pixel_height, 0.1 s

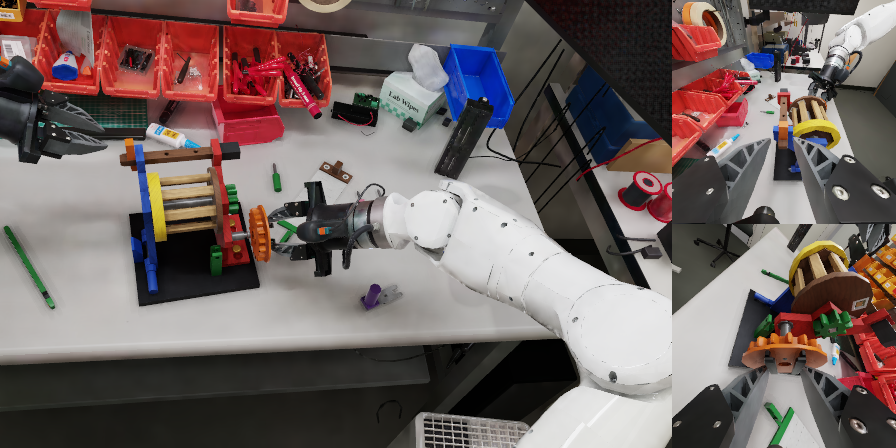R 40 762 543, -78 59 22, -23 -59 78, 34. L -228 633 580, 83 50 23, 28 -3 -96, 26. Camera 858, 15 79 60, 98 -18 0

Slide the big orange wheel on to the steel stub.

R271232098500500500466 L097139225500500500499
